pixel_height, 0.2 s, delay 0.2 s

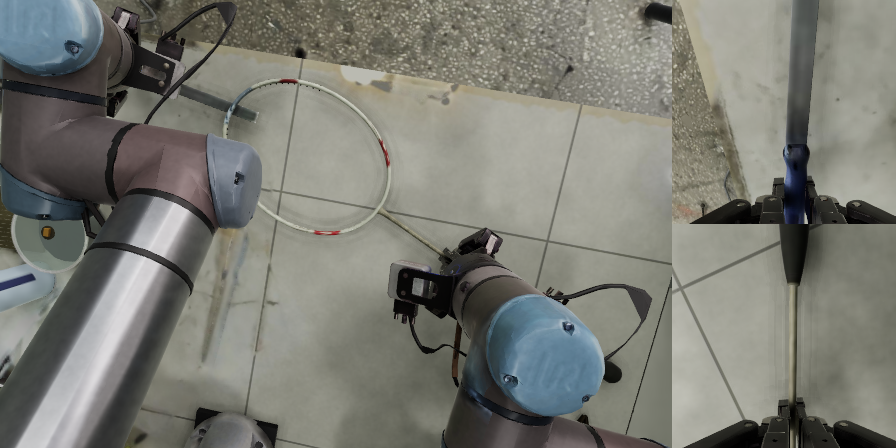R 111 609 -123, -6 100 4, -57 0 -82, 7. L -350 598 147, -33 94 11, -32 0 -95, 19. Camera 642, -9 99 -12, 100 9 0

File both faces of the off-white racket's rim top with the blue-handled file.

R449260033500500500493 L109064052499500498482
